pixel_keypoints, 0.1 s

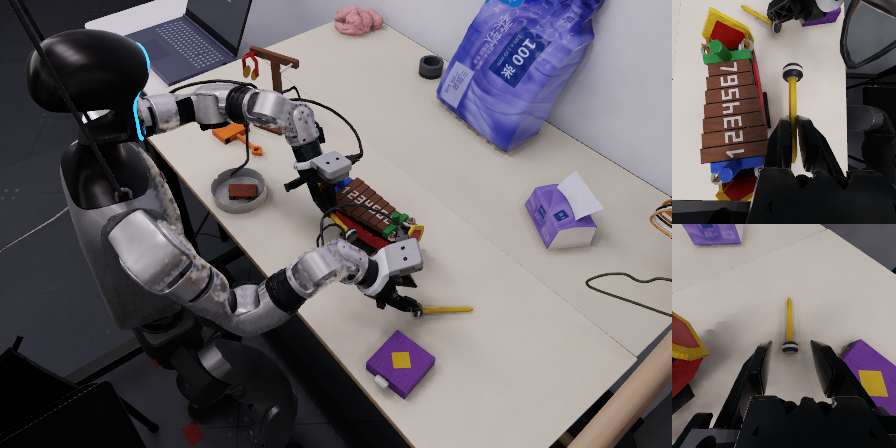R 134 123 953, 75 39 53, 8 74 -67, 44. L -11 -25 1010, 32 89 33, -78 45 -44, 8. Camera 851, 0 -66 -75

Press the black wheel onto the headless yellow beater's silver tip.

R527571500574583502581632498 L452427514469523500479517494
